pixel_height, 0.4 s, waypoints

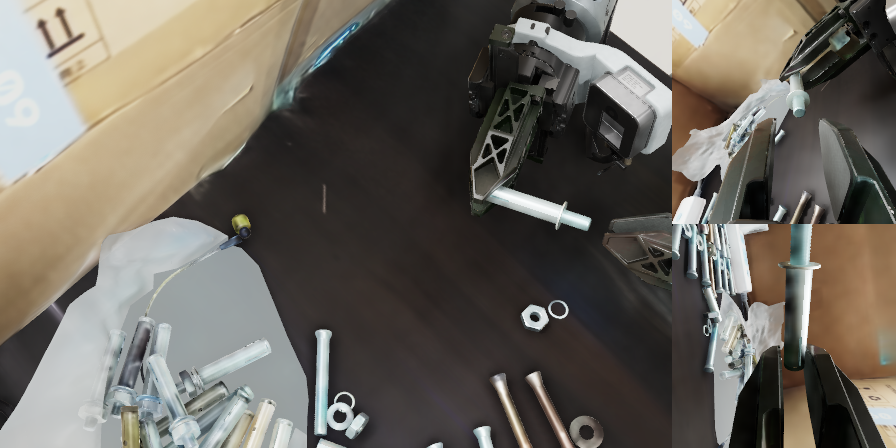R 86 461 259, -40 1 -92, -14 -99 5, 10. L 162 448 222, -89 17 43, 43 66 62, 24. Camera 562, 0 89 46, 100 0 0

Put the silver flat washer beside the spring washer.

R481192101500500500490 L581224109496501503501
